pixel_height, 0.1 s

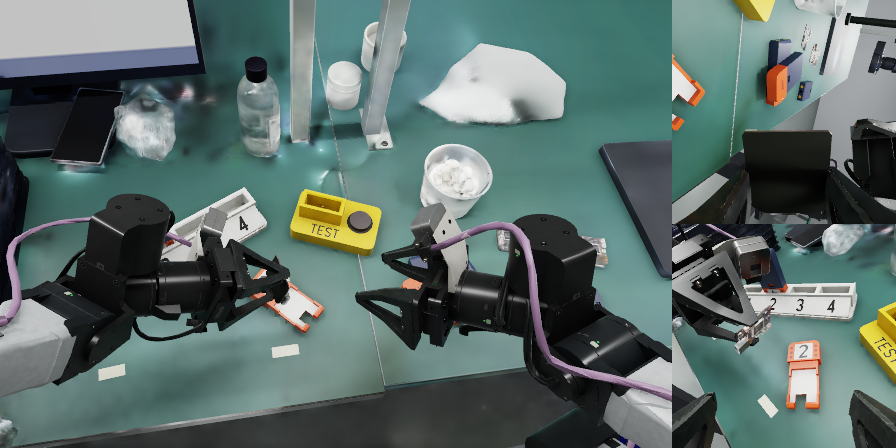R 94 527 243, -85 39 36, 48 29 83, 68. L -32 570 252, 87 42 26, 37 -90 23, 37. Camera 707, 7 86 51, 100 -8 0

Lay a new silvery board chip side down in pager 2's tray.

R425290150462542490501 L264299105466482525495
